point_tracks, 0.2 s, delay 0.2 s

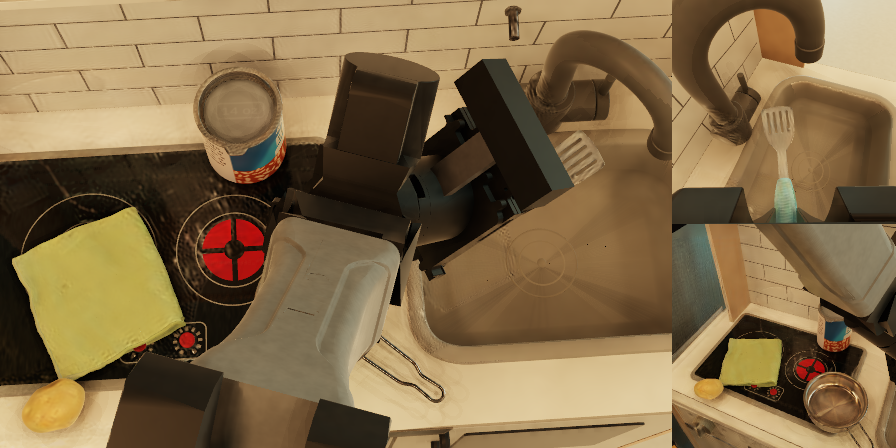R 103 -9 801, 68 -13 72, 42 88 -24, 16. Camera 811, 0 -29 -96
0: (367.5, 233.8, 0.715)
1: (462.1, 191.5, 0.806)
2: (483.4, 233.4, 0.797)

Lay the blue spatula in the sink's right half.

0: (408.5, 217.0, 0.781)
1: (507.3, 206.2, 0.864)
2: (514.6, 229.1, 0.859)
